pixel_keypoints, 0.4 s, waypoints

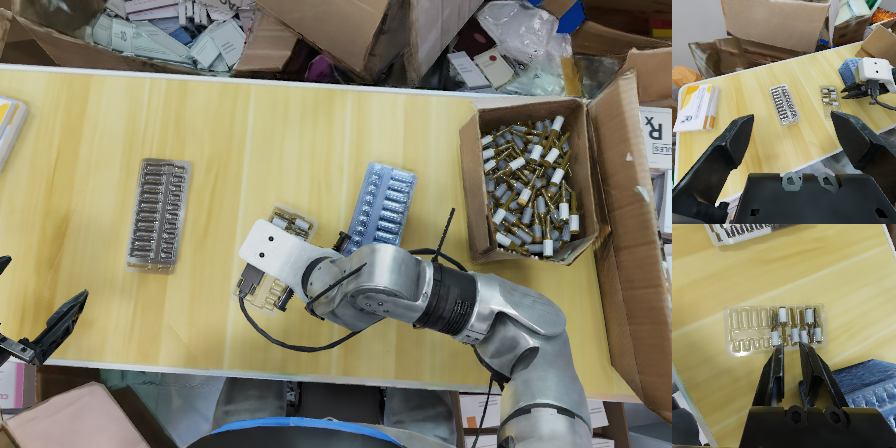R -53 41 713, -38 -16 91, 49 -87 5, 14. L -281 56 546, 35 -59 73, 91 39 -13, 81. Camera 753, 0 -22 -98

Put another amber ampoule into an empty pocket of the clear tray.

R561538418514488430535467429 L118736499255621499160555500
